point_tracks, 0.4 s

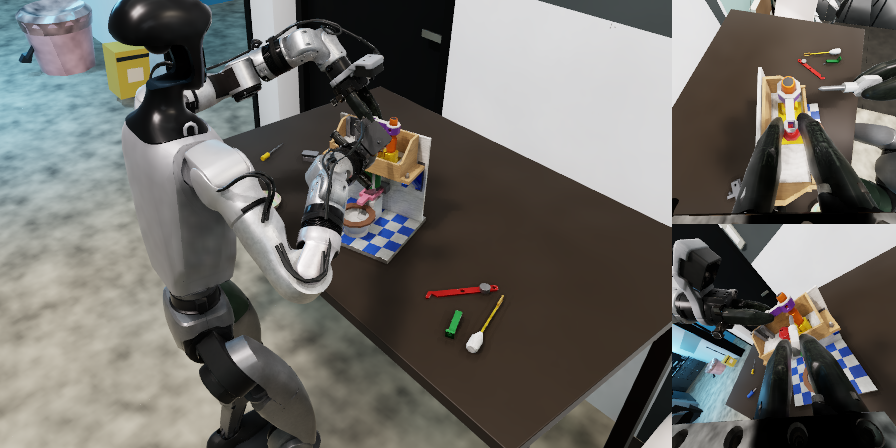R 57 -132 1086, 42 -32 85, 73 68 -10, 8. L 74 -204 1165, 58 80 14, -55 52 -66, 14. Camera 783, 0 -80 -60
0: (340.4, 167.3, 0.984)
1: (362.0, 146.6, 1.087)
2: (373.2, 156.7, 1.084)
10: (338.3, 67.7, 1.148)
11: (369.8, 122.7, 1.154)
12: (378.5, 115.8, 1.176)

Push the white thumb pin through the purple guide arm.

0: (340.4, 167.2, 0.984)
1: (363.6, 147.9, 1.087)
2: (371.6, 155.2, 1.085)
10: (338.1, 70.7, 1.152)
11: (371.5, 123.9, 1.161)
12: (376.6, 119.8, 1.175)
